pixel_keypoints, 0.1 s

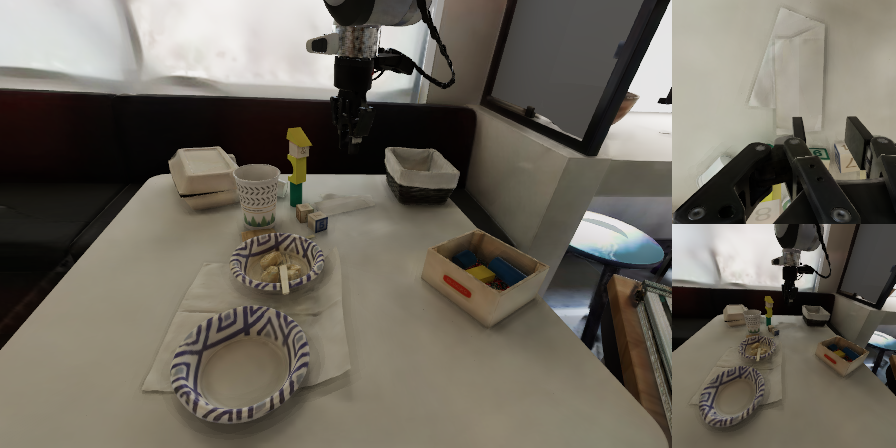R 26 -165 714, -5 86 51, 47 47 -74, 36. Camera 366, 6 -86 -51

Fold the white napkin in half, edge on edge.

R517293504506379500518389507
